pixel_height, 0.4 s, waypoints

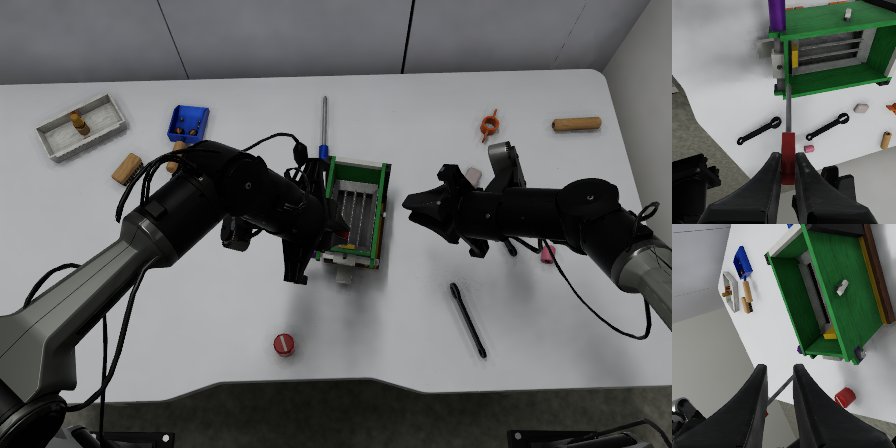R 103 652 307, -74 56 37, 41 82 -40, 17. L -4 630 261, 49 86 12, 17 -23 96, 10. Camera 853, -1 92 40, 100 1 0

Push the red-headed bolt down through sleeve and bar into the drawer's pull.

R418208201500500499501 L338243202496500498490
